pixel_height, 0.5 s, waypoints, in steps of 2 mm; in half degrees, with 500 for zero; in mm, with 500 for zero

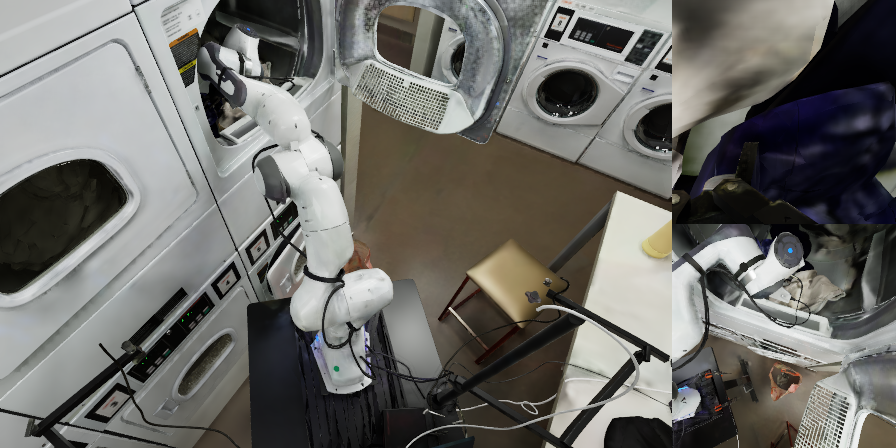R -442 837 1033, -56 83 -3, -43 -32 -85, 88. Camera 2283, 0 82 57, 100 0 0

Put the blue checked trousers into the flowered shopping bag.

R205120711500502500500
